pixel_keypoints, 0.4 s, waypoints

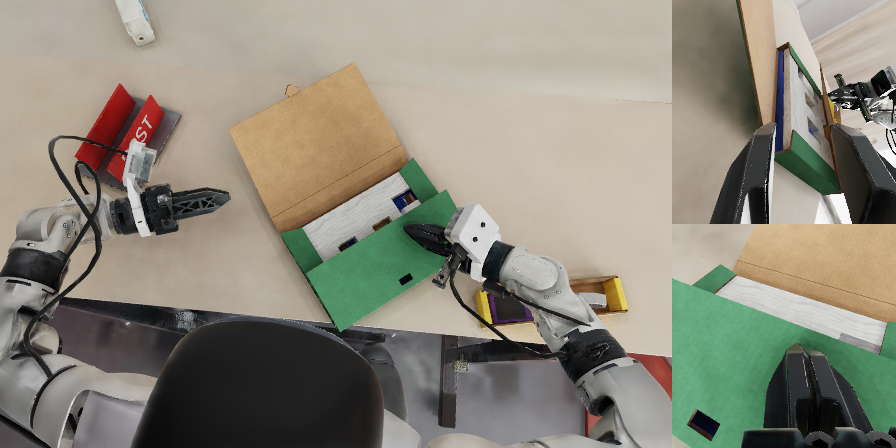R 104 9 646, -79 -32 52, 50 -83 26, 0. L -155 -36 644, 95 -21 24, 29 20 -94, 31. Camera 684, 0 -29 -96

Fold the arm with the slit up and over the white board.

R653561538568524536574507536 L300461547388431542386428546
